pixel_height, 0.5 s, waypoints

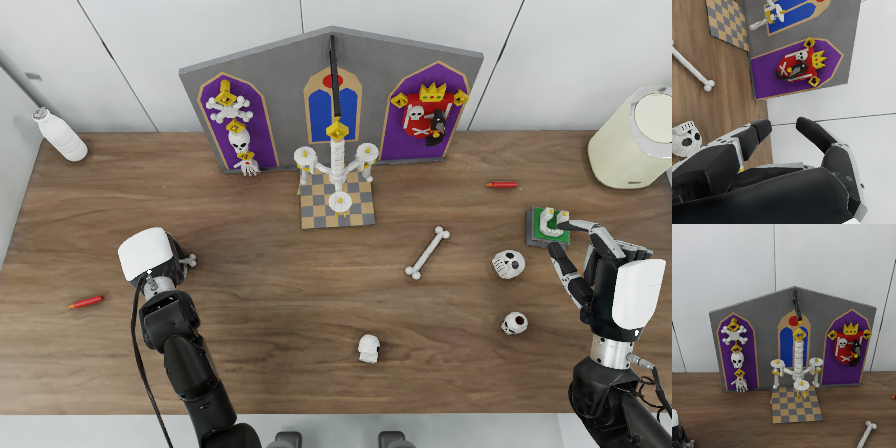R 320 600 249, -42 37 83, 11 -89 45, 23, tips -8 133 177, -5 177 172, -12 129 110, -34 125 105, -51 127 109. L -308 841 295, 21 97 15, -30 -8 95, 8, tips 50 142 167, 46 171 161, 41 131 105, 62 128 97, 78 128 96. Camera 849, 0 91 41, 100 0 0

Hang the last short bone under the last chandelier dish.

R559236248500500500507t500500500i500500500m500500500 L176258039502502505492
